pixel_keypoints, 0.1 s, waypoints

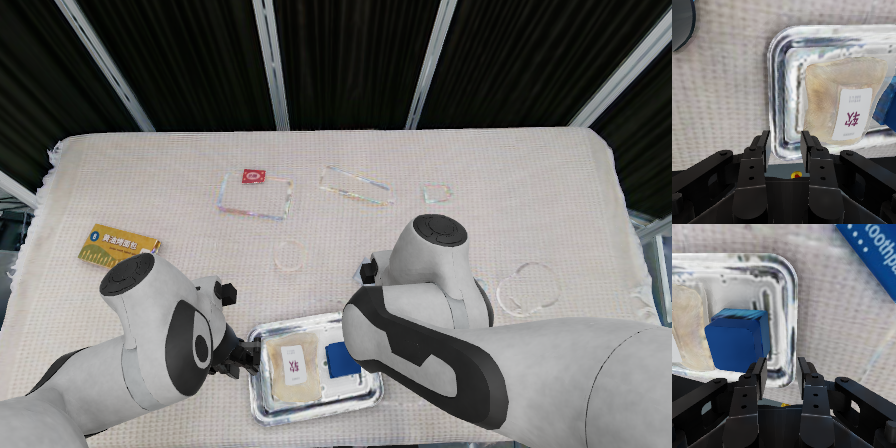R 79 225 741, -16 67 73, 96 -6 26, 28. L -168 260 720, 24 62 75, 96 -24 -12, 28. Camera 857, 1 -41 -91

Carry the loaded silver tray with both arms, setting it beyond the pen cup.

R557640557530687552551683549 L383682560422715553401722552
